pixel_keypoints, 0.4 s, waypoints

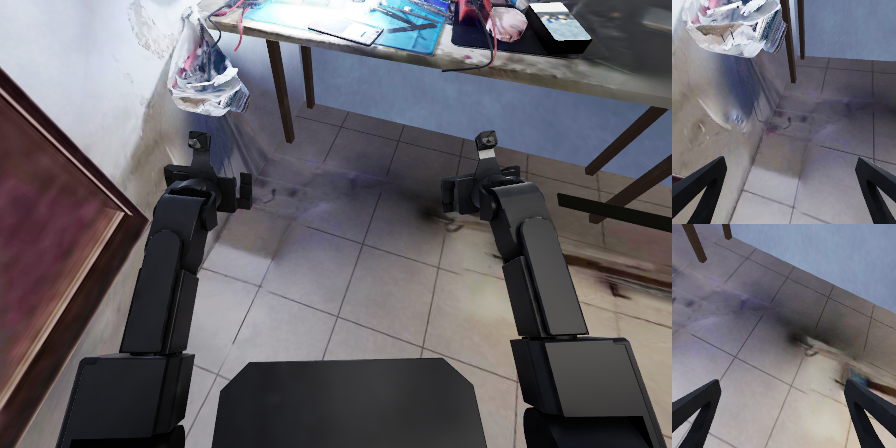R 270 -82 612, 3 -31 95, 98 -16 -8, 95. L -227 -96 590, -2 -50 87, 99 10 8, 99. Base. Camera 374, 0 -51 -86

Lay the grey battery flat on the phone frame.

R661386341593407368647383391 L365444355430410365369393387 B500500500
